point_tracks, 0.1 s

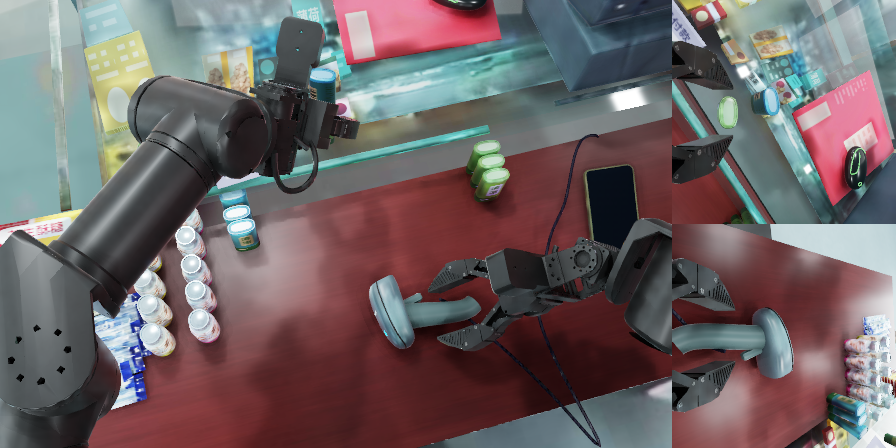R 152 129 1000, -64 36 68, -14 -92 36, 66. L -23 -146 978, 13 -14 98, 96 26 -9, 59. Camera 1014, 0 -36 -93
0: (508.9, 288.7, 0.918)
1: (447.4, 343.1, 0.985)
2: (435.8, 285.2, 1.015)
10: (304.4, 119.4, 0.861)
11: (346.7, 126.9, 0.975)
12: (292.7, 113.2, 0.982)

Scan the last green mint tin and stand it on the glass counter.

0: (509.3, 287.5, 0.918)
1: (447.6, 341.6, 0.985)
2: (436.1, 283.8, 1.015)
10: (304.0, 118.2, 0.860)
11: (346.6, 125.8, 0.974)
12: (292.0, 112.0, 0.982)
